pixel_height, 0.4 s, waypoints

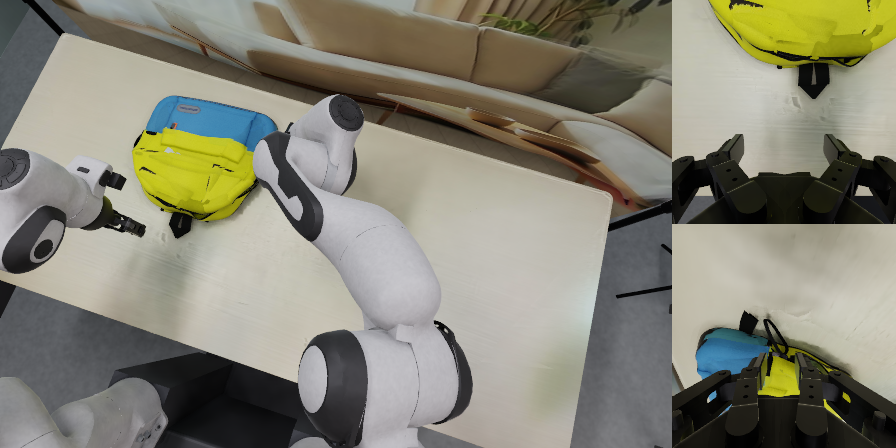R -133 910 386, -46 88 11, -7 9 -99, 30. L -466 852 205, -1 100 -1, 95 0 -31, 81. Camera 1003, 0 97 24, 100 0 0

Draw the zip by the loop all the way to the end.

R277164100500502502499 L119229160501499499499
